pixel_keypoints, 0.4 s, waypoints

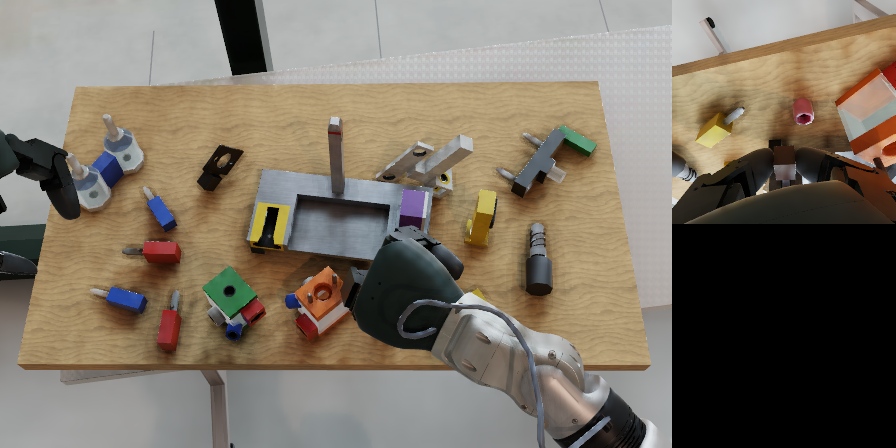R 64 59 720, 11 0 99, -97 -20 10, 14, tips -25 68 122, -23 90 120, -53 37 50. L -239 10 629, 61 64 48, 38 -76 52, 50, tips 22 51 121, 23 108 118, 49 35 46. Camera 803, -3 -46 -89

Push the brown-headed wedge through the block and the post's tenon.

R569606497579589499558584497t500500500i500500500 L116370501243468503190572499t500501500i500499500
